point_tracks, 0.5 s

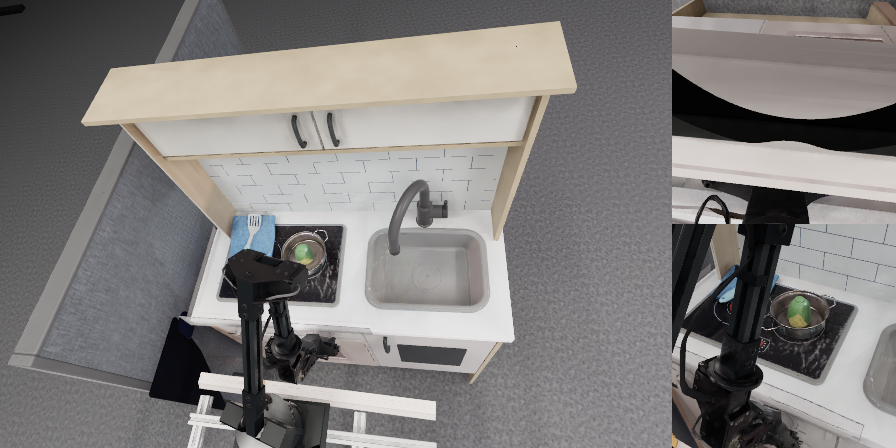R -32 257 835, 31 -2 95, -95 5 31, 40. Camera 764, -19 -49 -85
0: (299.0, 363.8, 0.721)
1: (334.5, 344.2, 0.826)
2: (308.2, 343.0, 0.844)

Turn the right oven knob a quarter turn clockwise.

0: (320.1, 366.8, 0.715)
1: (333.6, 346.4, 0.835)
2: (309.2, 343.0, 0.834)
